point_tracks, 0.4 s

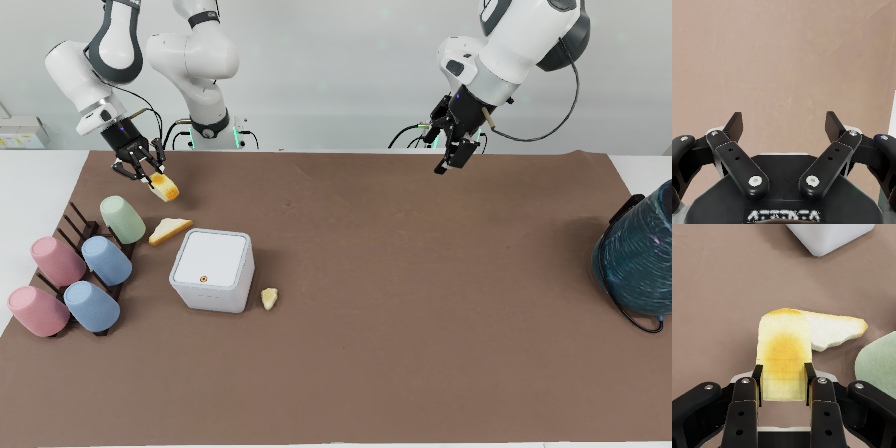R -452 -109 1034, 46 78 42, -62 62 -48, 31. L 199 -137 843, -36 58 73, -11 -80 59, 87. Camera 879, 3 -59 -80
0: (125.6, 139.8, 0.984)
1: (165.9, 175.3, 1.046)
2: (149.1, 186.8, 1.022)
10: (466.7, 112.0, 0.756)
11: (426.0, 140.0, 0.874)
12: (438.8, 176.4, 0.811)

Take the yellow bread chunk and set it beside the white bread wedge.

0: (129.3, 148.3, 1.001)
1: (164.3, 185.7, 1.057)
2: (158.0, 190.3, 1.047)
10: (466.8, 112.0, 0.756)
11: (426.0, 139.9, 0.874)
12: (438.9, 176.5, 0.811)
